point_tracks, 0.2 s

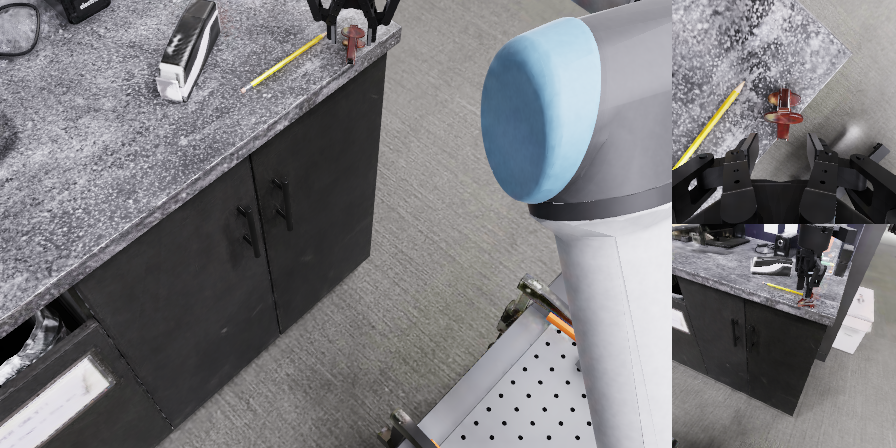R 24 -285 1047, 0 52 85, 100 8 -5, 44. Camera 798, 0 -53 -85
0: (353.5, -34.8, 0.945)
1: (330.4, 31.3, 1.049)
2: (373.4, 34.0, 1.045)

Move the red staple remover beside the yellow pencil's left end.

0: (352.7, -27.6, 0.956)
1: (330.5, 37.5, 1.060)
2: (373.2, 40.6, 1.056)
